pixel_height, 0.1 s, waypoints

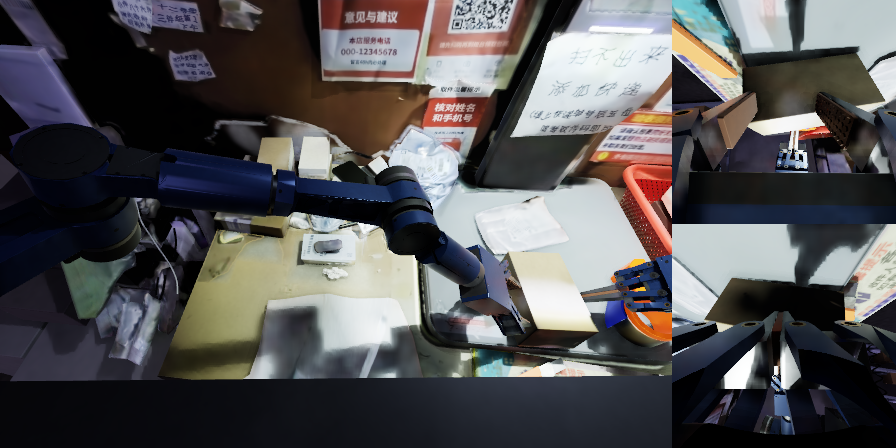R 456 529 241, -67 73 14, -6 14 -99, 0. L 325 537 228, 72 70 3, 6 -10 99, 60. Base. Head 0 53. Camera 648, 0 80 60, 100 0 0

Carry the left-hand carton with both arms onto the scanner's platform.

R592297118500500500500 L519305111500500500499 B500500500 E500499
